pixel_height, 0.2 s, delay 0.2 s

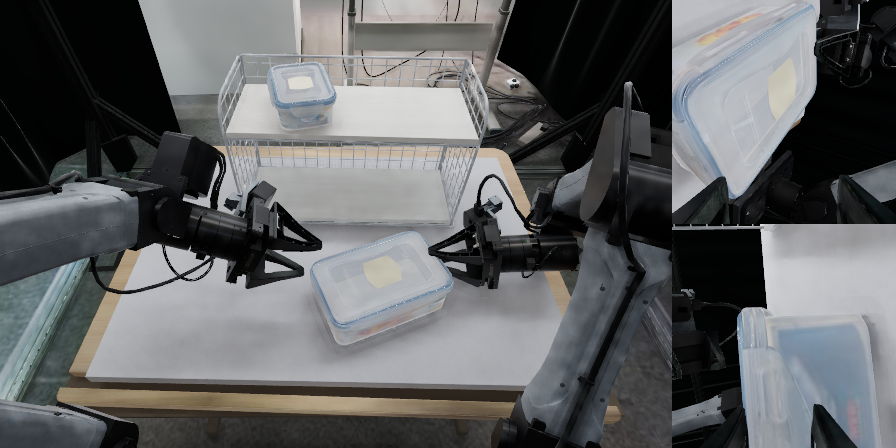R 162 504 373, -97 21 10, 20 98 -4, 32. L -45 429 318, 88 47 6, 47 -88 12, 55. Camera 565, 0 75 66, 100 0 0

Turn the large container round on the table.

R437261048501499500528 L377246139507541499499
